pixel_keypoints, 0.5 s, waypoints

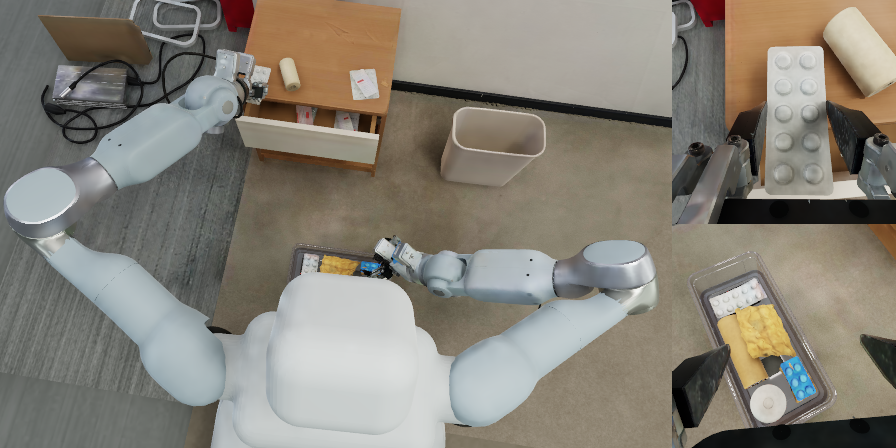R 96 88 1352, -50 -8 86, 52 -83 22, 94. L -197 -348 1215, 15 -37 92, 97 22 -7, 43. Camera 1549, 1 -30 -95

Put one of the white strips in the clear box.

R561557500525572501544524499 L419398476443383478424377478
